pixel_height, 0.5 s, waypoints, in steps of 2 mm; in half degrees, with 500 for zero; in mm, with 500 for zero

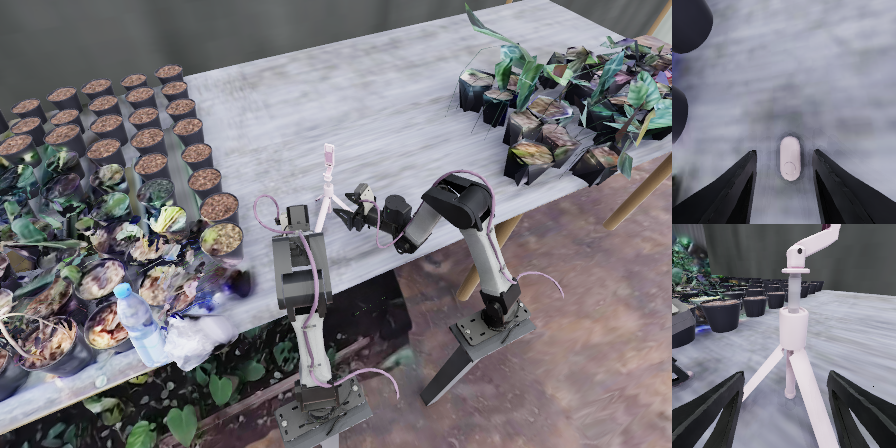R 18 826 716, -85 5 53, 53 -1 85, 65. L -160 898 608, -39 78 48, 90 22 37, 41. Camera 1821, 0 79 61, 100 0 0

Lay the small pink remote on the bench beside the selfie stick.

R370191516501478494501 L285249455499501501501
